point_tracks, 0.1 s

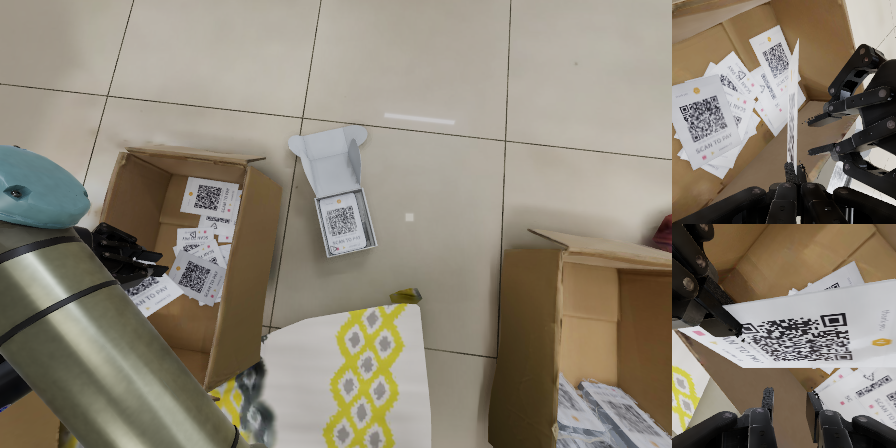R -338 74 477, 37 28 89, -56 -69 45, 30. L -373 144 435, 44 -40 80, 48 -64 -59, 2. Camera 711, -1 -14 -99
0: (73.4, 251.9, 0.371)
1: (158.9, 274.0, 0.466)
2: (152.5, 253.8, 0.488)
10: (16.1, 368.6, 0.339)
11: (117.7, 305.5, 0.429)
12: (118.0, 311.2, 0.442)

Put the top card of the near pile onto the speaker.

0: (74.9, 249.4, 0.370)
1: (159.2, 271.9, 0.467)
2: (152.5, 251.4, 0.488)
10: (15.1, 368.8, 0.338)
11: (117.2, 305.7, 0.428)
12: (117.5, 310.9, 0.440)
